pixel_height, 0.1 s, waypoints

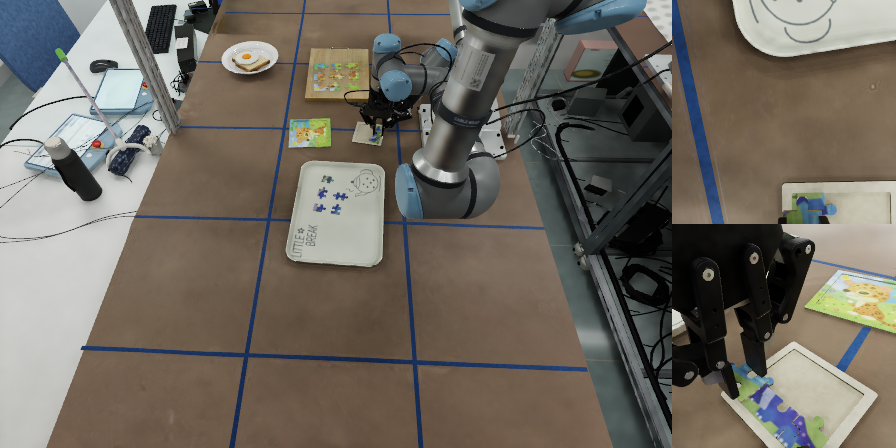R 159 966 1134, -65 64 -40, -53 0 85, 0. L 131 940 1062, -1 100 0, -97 -1 24, 25. Camera 984, -1 81 59, 100 1 0

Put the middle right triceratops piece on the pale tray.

R385123018500499499501 L366144054500500500486
